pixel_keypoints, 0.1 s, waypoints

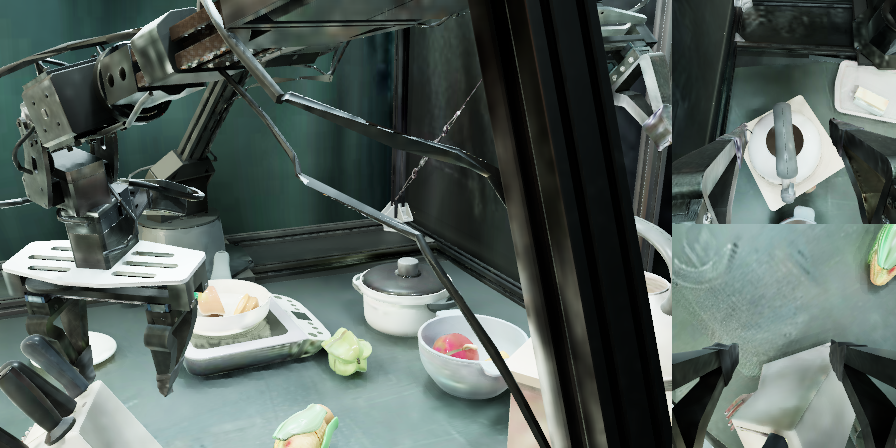R -169 124 588, 6 89 46, 97 6 -25, 63. L 236 -69 588, 36 82 -44, -88 14 -45, 62. Camera 405, 0 -96 -29

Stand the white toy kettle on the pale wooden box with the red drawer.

done
